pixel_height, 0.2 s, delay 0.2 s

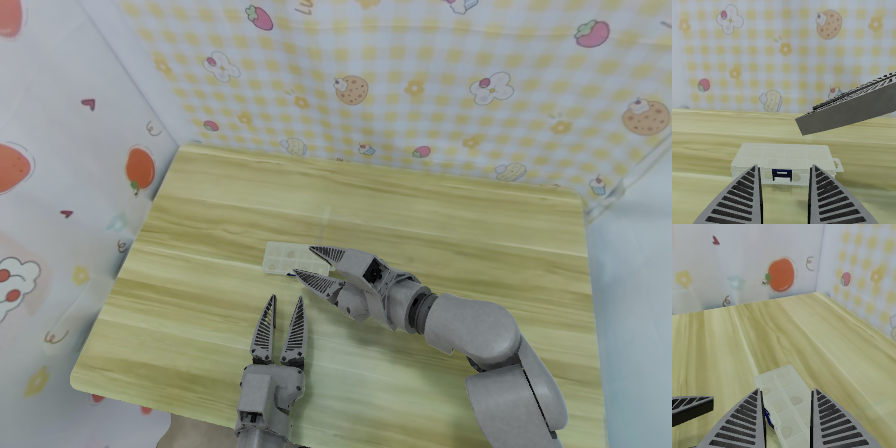R -91 607 203, -73 50 47, 54 1 84, 43. L -135 643 135, 7 23 97, 100 0 -7, 43. Camera 707, -6 91 42, 100 7 0

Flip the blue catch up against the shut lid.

R317264116500501500508 L285312066499500500506
